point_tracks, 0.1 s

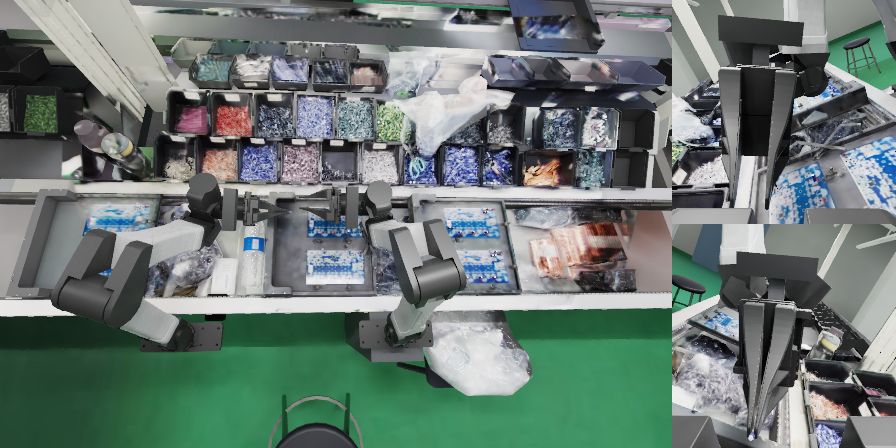R -84 -55 773, -100 0 -9, 1 -99 -14, 24. L -133 -32 779, 99 7 11, -7 100 6, 2. Camera 956, 6 -31 -95
0: (349.5, 203.0, 0.783)
1: (303.6, 211.2, 0.776)
2: (303.6, 194.1, 0.770)
10: (237.9, 208.4, 0.765)
11: (284.8, 215.9, 0.779)
12: (285.3, 207.5, 0.778)

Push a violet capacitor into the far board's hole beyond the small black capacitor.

10: (235.1, 202.1, 0.753)
11: (283.3, 206.2, 0.769)
12: (283.2, 198.4, 0.766)
